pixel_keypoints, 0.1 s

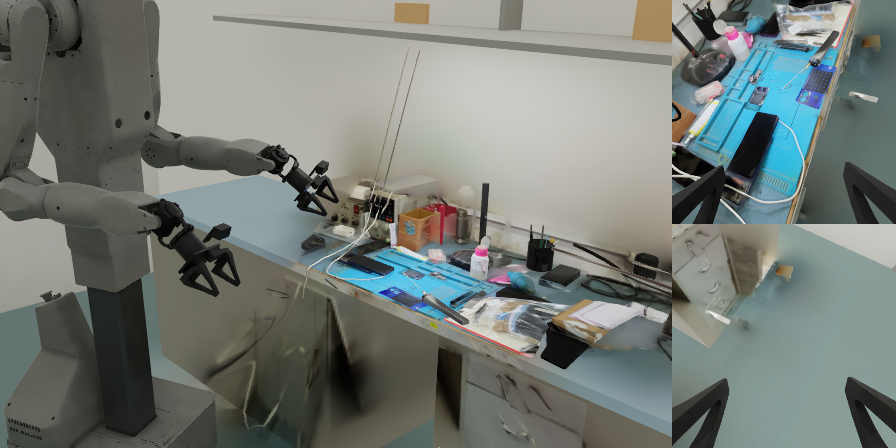R -249 139 1524, 68 71 -15, -39 19 -90, 89. L -20 -54 2028, 76 65 0, -39 46 -80, 89. Base. Camera 879, 0 -94 -34

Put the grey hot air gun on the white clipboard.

R355535500402584498377602502 B510499499
